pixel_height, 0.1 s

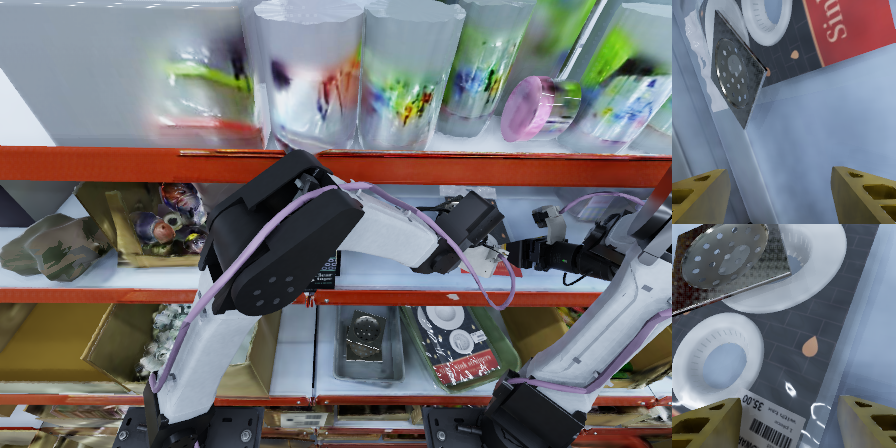R 416 540 458, -43 57 70, 90 22 37, 48. L 234 484 429, 35 62 70, -29 79 -54, 52. Camera 874, 1 72 70, 100 -2 0

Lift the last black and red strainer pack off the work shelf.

R524239349495537481510 L444239391500500500501
